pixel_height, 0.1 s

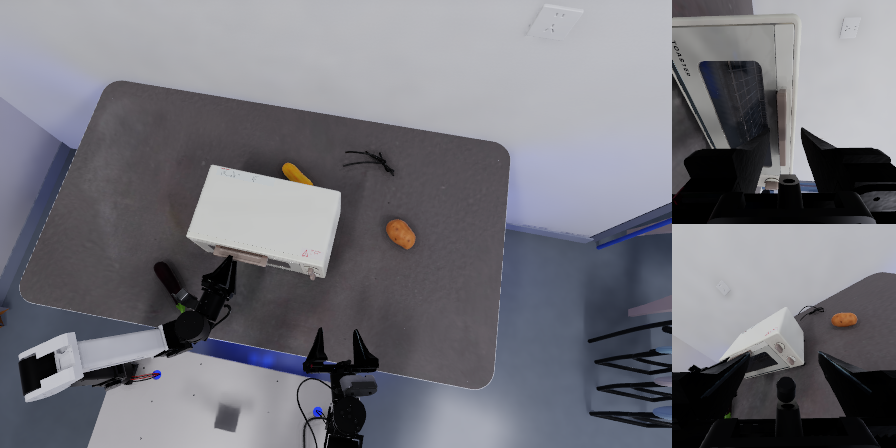R 5 937 26, -10 19 98, 83 56 -3, 94. L -264 987 200, 36 6 93, 2 -100 6, 44. Camera 1177, 0 96 29, 100 0 0

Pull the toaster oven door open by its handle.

L233261187500500500489
